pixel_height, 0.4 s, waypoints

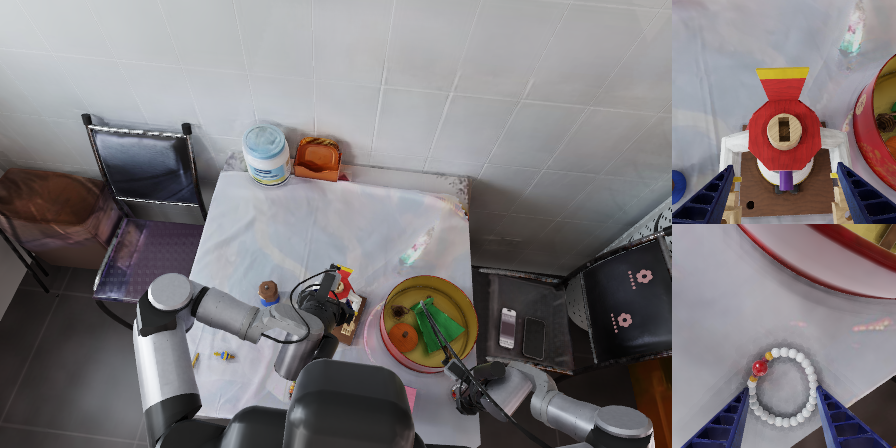R 388 1250 159, -12 99 12, 71 0 71, 50. L 18 1044 374, 26 70 66, 93 0 -37, 77. Camera 1264, 2 87 49, 100 -2 0

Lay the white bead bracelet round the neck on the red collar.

R466393041500500500493 L325293219494512508501
